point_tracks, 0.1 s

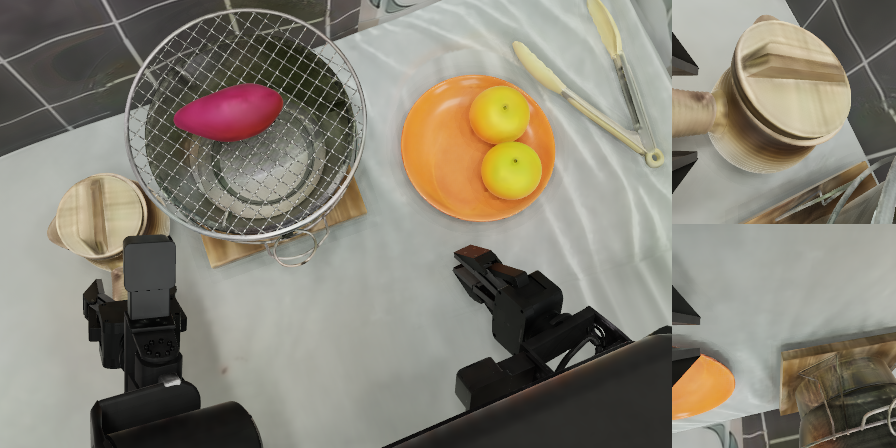R 161 49 788, -50 -52 69, -7 -78 -63, 18. L -244 78 768, -40 -36 84, 91 -4 41, 57. Camera 841, 0 -18 -98
0: (540.9, 327.0, 0.705)
1: (468.5, 275.9, 0.800)
2: (470.4, 252.8, 0.777)
10: (143.3, 342.9, 0.667)
11: (161.3, 287.4, 0.784)
12: (93.3, 293.0, 0.752)

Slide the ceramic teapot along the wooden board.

0: (553.8, 322.4, 0.714)
1: (491.6, 263.8, 0.811)
2: (491.7, 243.2, 0.785)
10: (143.8, 342.9, 0.667)
11: (161.2, 287.5, 0.784)
12: (94.1, 293.0, 0.753)
